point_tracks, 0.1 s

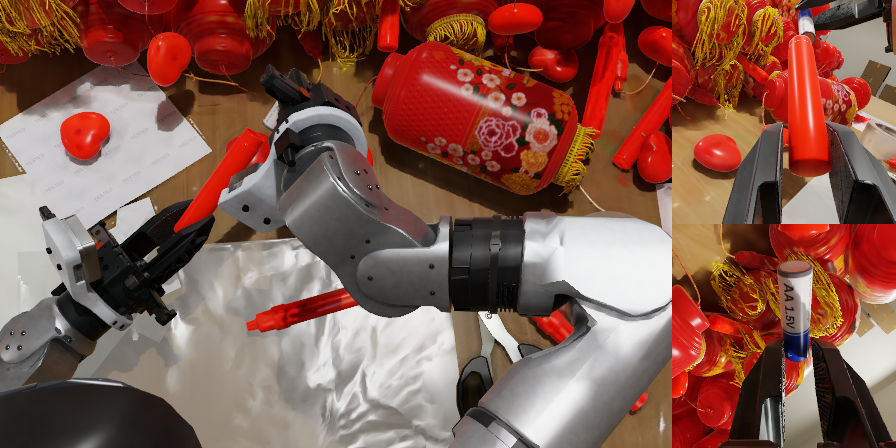R -27 -110 649, -17 -59 79, -74 -45 -50, 13. L -119 -7 688, 75 -66 6, 57 60 -57, 20. Camera 751, -1 -32 -95
0: (325.8, 166.6, 0.554)
1: (317.6, 97.2, 0.657)
2: (285.6, 74.5, 0.641)
10: (85.1, 310.2, 0.680)
11: (206.2, 230.3, 0.676)
12: (183.9, 202.1, 0.699)

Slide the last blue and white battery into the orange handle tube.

0: (325.3, 166.4, 0.554)
1: (310.8, 92.0, 0.653)
2: (291.7, 78.5, 0.643)
10: (88.0, 307.2, 0.679)
11: (203.3, 220.0, 0.679)
12: (192.2, 205.7, 0.690)
